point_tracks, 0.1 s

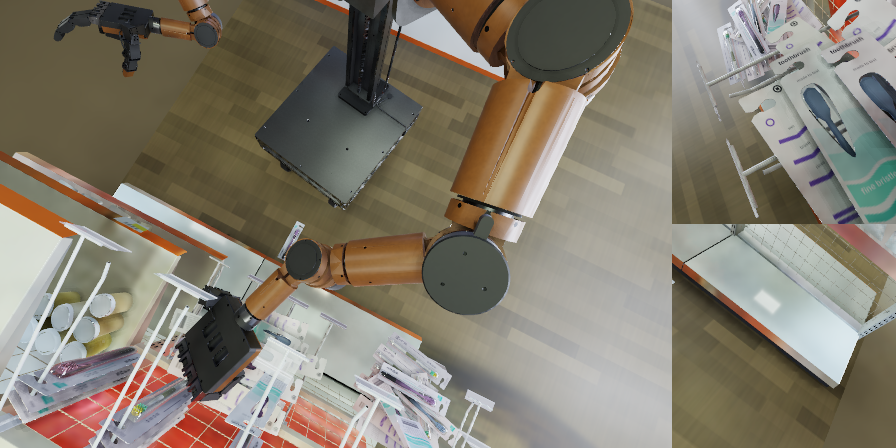R -716 -523 996, -32 75 58, 87 48 -14, 150, tips -94 -46 167, -185 -207 114, -161 -231 111, -37 -90 44, -19 -109 35. L -234 267 702, 20 26 94, -25 94 -21, 74, tips -95 69 153, -120 146 154, -96 166 152, -37 90 43, -18 109 35. Base. Head 24 29. Camera 1605, 0 -18 -98
0: (109.6, 19.3, 0.926)
1: (93.5, 50.9, 1.008)
2: (133.9, 72.4, 0.984)
3: (-0.094, -0.046, 0.167)
4: (-0.185, -0.207, 0.114)
5: (-0.161, -0.231, 0.111)
6: (-0.037, -0.090, 0.044)
7: (-0.019, -0.109, 0.035)
10: (200.3, 347.9, 0.589)
11: (226.2, 363.5, 0.692)
12: (239.5, 320.9, 0.712)
13: (-0.095, 0.069, 0.153)
14: (-0.120, 0.146, 0.154)
15: (-0.096, 0.166, 0.152)
16: (-0.037, 0.090, 0.043)
17: (-0.018, 0.109, 0.035)
base: (0.000, 0.000, 0.000)
head: (0.422, 0.499)

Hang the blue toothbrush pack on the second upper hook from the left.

0: (109.6, 19.3, 0.926)
1: (93.6, 50.9, 1.008)
2: (133.8, 72.4, 0.984)
4: (-0.184, -0.207, 0.115)
6: (-0.037, -0.091, 0.043)
7: (-0.019, -0.109, 0.034)
10: (202.1, 347.6, 0.594)
11: (227.8, 362.8, 0.697)
12: (239.9, 320.6, 0.717)
13: (-0.095, 0.069, 0.154)
14: (-0.119, 0.145, 0.154)
15: (-0.095, 0.165, 0.153)
